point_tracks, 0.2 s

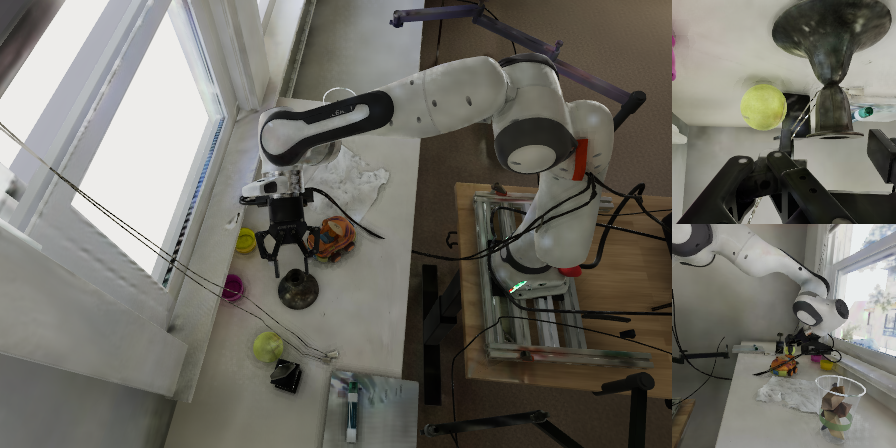R -95 105 932, 9 99 7, 100 -9 2, 60. Camera 974, -1 -45 -89
0: (286.9, 217.4, 0.924)
1: (273.9, 274.2, 0.931)
2: (310.6, 270.7, 0.933)

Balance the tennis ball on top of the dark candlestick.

0: (280.1, 219.4, 0.853)
1: (264.2, 276.4, 0.887)
2: (306.4, 274.0, 0.888)
